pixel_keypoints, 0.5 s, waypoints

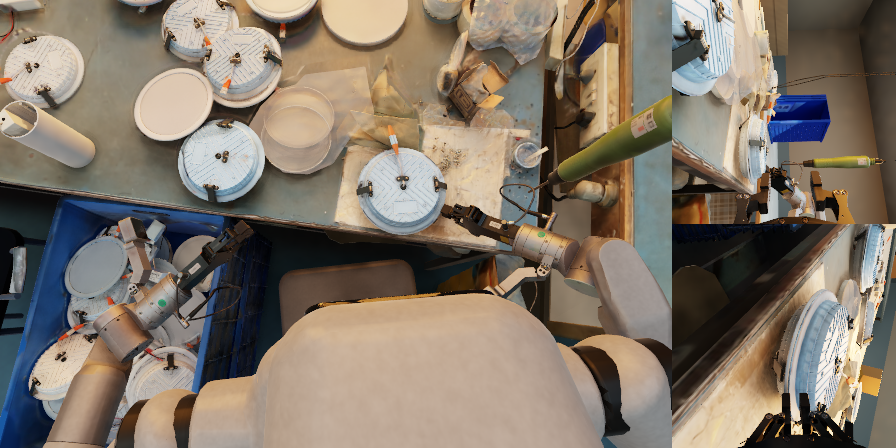R 221 -23 743, -73 -35 58, -45 -40 -80, 9. L -166 15 667, 74 -66 12, 0 -18 -98, 39. Camera 778, 0 -18 -98

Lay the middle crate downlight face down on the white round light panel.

R706556490640519486640506455 L353581500402508496410516504
